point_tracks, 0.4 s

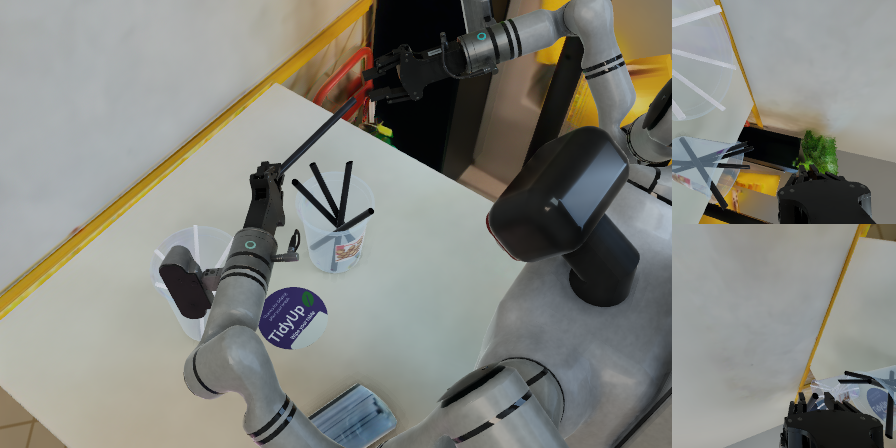R 61 -212 1100, -95 30 10, 28 67 69, 34. L -84 -67 1005, 12 -68 72, -20 -73 -65, 11. Camera 1088, 0 -58 -81
0: (452.9, 58.6, 1.088)
1: (372.1, 69.4, 1.081)
2: (380.7, 98.2, 1.119)
10: (258.1, 235.6, 0.918)
11: (272.4, 166.6, 0.994)
12: (278.2, 184.0, 1.015)

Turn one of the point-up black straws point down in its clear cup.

0: (449.5, 59.6, 1.088)
1: (368.5, 68.4, 1.080)
2: (376.9, 98.3, 1.116)
10: (257.6, 235.6, 0.922)
11: (271.7, 166.6, 0.998)
12: (277.9, 181.4, 1.015)
